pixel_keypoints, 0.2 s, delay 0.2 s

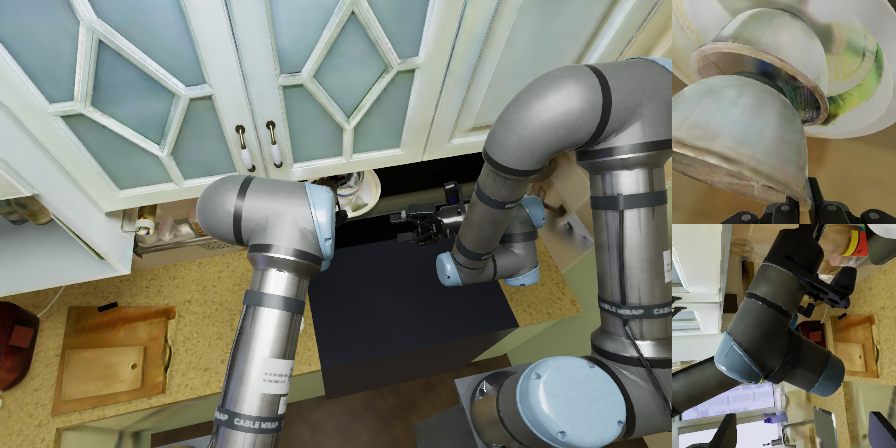R 141 12 911, -95 13 30, 32 53 79, 88. L -29 -148 1171, 4 -47 88, -94 28 19, 11. Camera 1561, 0 -53 -85

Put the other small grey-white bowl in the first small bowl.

R608498500 L488451528488433526493430528
